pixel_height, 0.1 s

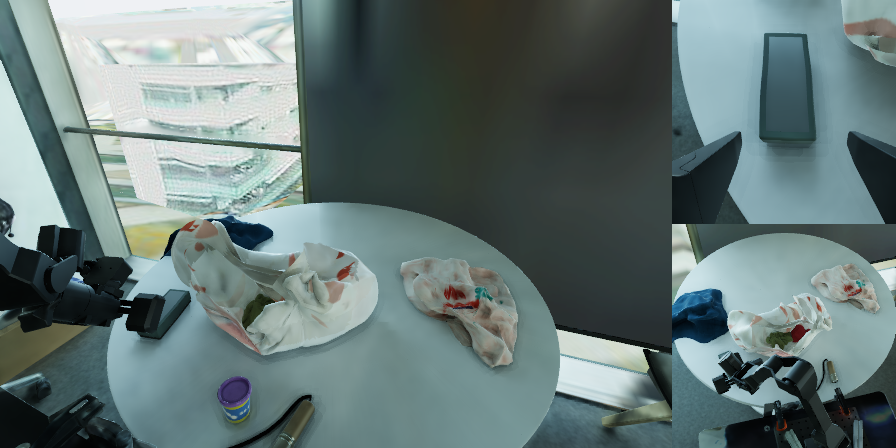R -384 439 483, 11 76 64, 99 -2 -15, 71. Camera 513, 0 45 89, 100 0 0

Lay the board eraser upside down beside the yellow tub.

R141317061506500500510
